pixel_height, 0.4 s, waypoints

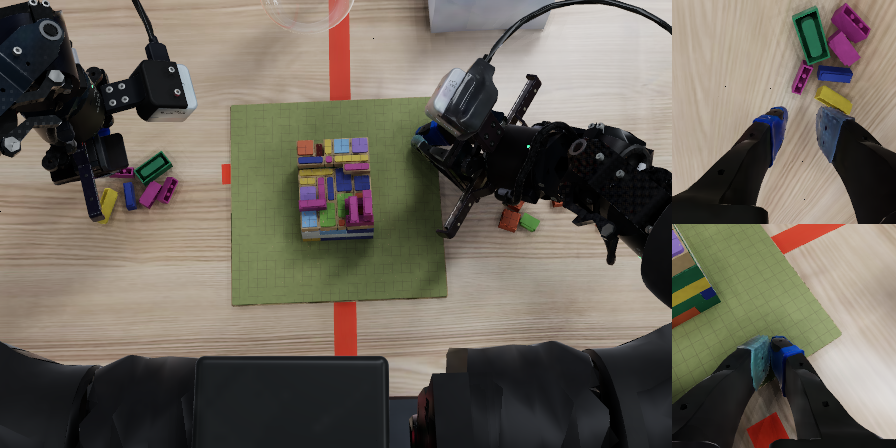R 66 836 335, -68 62 40, 51 0 86, 0. L -219 803 306, 0 100 0, 28 0 -96, 19. Camera 849, -1 96 29, 100 1 0

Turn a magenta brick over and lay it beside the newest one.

R420138015501500501500 L101157045500501500501
